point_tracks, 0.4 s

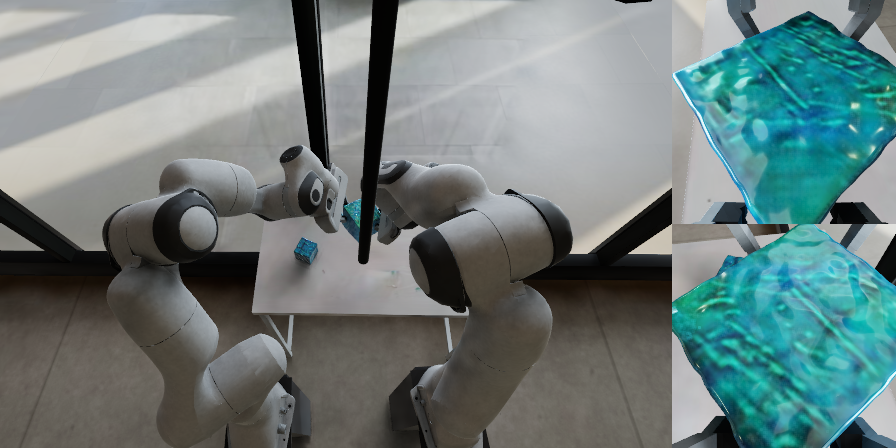R 132 -14 1122, -42 38 82, 19 -85 49, 40. L 26 -38 1136, 50 50 71, -17 86 -48, 39. Camera 1132, -3 -51 -86
0: (401.9, 202.5, 1.023)
1: (378.1, 227.9, 1.107)
2: (380.7, 211.1, 1.137)
10: (324.3, 189.6, 1.051)
11: (343.0, 219.8, 1.122)
12: (346.1, 203.7, 1.150)

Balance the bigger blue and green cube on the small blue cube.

0: (356.8, 210.3, 1.005)
1: (335.6, 235.5, 1.088)
2: (339.3, 218.3, 1.118)
10: (282.6, 200.0, 1.029)
11: (303.9, 231.0, 1.098)
12: (308.4, 214.0, 1.128)
